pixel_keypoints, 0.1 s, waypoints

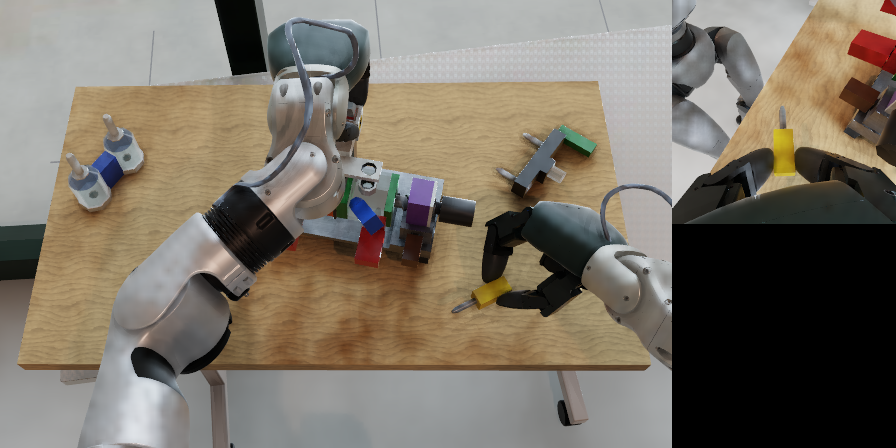R 156 62 722, -63 58 52, -40 -82 41, 14, tips -25 68 122, -23 89 119, -53 37 50. L 16 -101 700, 31 45 83, 23 -89 40, 20, tips 17 67 118, 20 95 116, 49 35 46. Camera 803, -3 -46 -89

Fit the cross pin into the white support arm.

R793489482688602488679575482i500500500m500500500 L473213500520326495514352507t500500500i500501500m500500500
